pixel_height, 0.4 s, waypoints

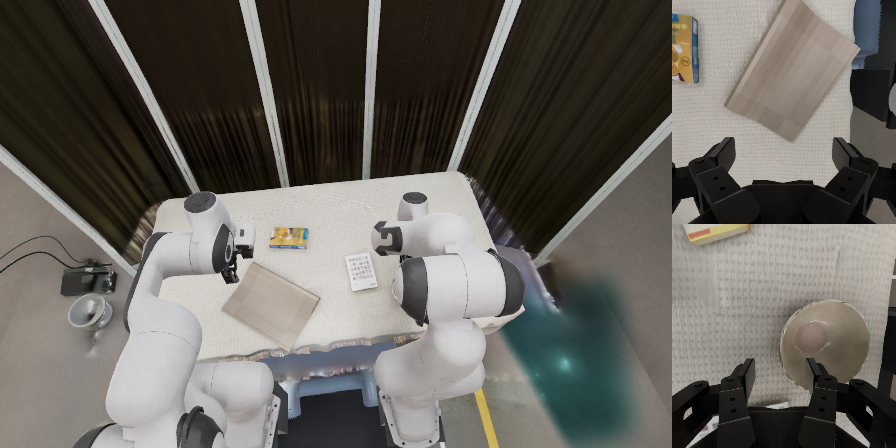R 212 1150 563, 2 98 -18, 11 -18 -98, 46. L -317 947 470, -1 100 2, 6 2 -100, 85. Camera 1256, -2 84 54, 100 3 0

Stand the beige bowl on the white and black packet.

R404275053501500500489
